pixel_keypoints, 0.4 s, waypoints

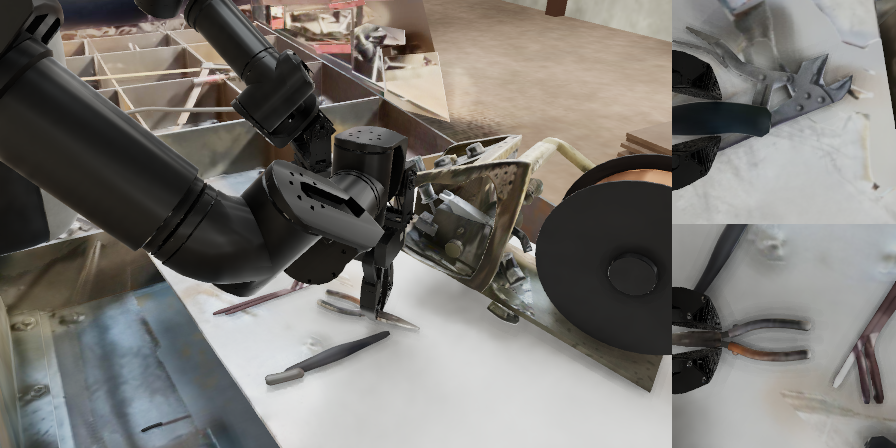R 67 145 968, 0 86 51, 45 -46 77, 18. L -54 23 1149, -5 79 62, 92 -21 33, 38. Camera 641, 0 -86 -52

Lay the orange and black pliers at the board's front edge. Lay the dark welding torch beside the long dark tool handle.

R545510479539609488544598474 L474416484478493480468495491
